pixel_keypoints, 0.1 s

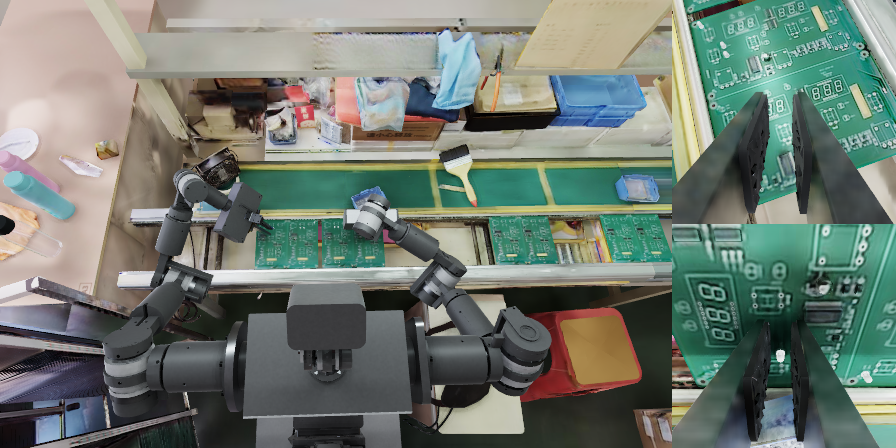R 98 13 1267, -4 23 97, -100 1 -4, 10. L -216 18 1202, 57 44 69, -30 90 -32, 11. Camera 1302, 2 -37 -93

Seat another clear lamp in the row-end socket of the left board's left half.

R534493497535506498523506497 L403482500431513501432504499
